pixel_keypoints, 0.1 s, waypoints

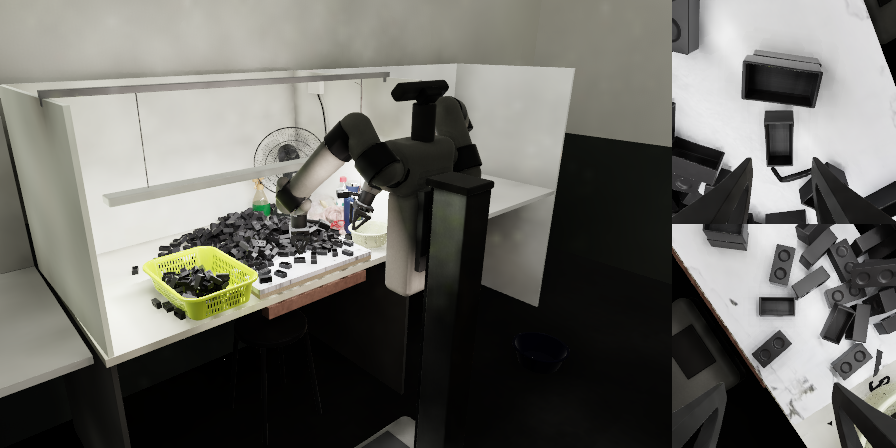R 65 0 1853, -42 87 27, -12 -35 93, 68. L -129 93 1799, 1 94 33, 14 33 -93, 37. Camera 753, 0 -94 -34

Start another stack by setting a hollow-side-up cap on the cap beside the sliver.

R531457500519507497516493503 L462493501465546499464535505
